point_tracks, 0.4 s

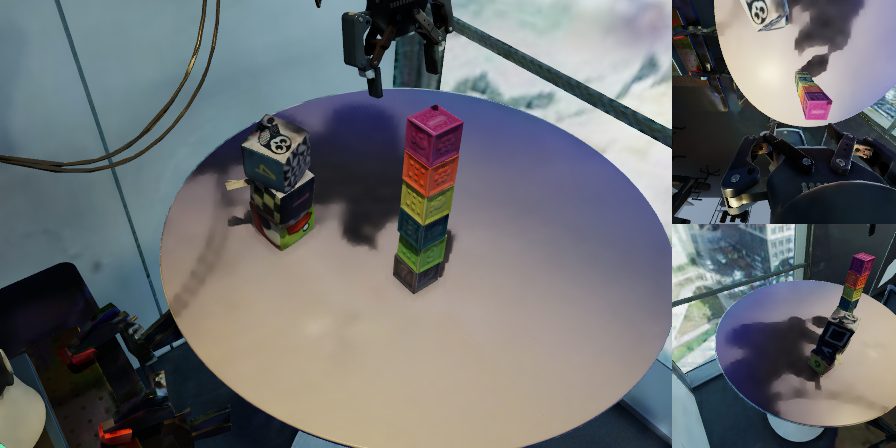R 86 -171 784, 16 84 52, 81 -41 42, 88. Camera 807, 0 -72 -69
0: (394.7, -15.2, 0.722)
1: (371.0, 99.7, 0.762)
2: (437.7, 71.8, 0.807)

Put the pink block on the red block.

0: (393.1, -16.0, 0.720)
1: (368.8, 99.2, 0.759)
2: (436.0, 71.9, 0.805)
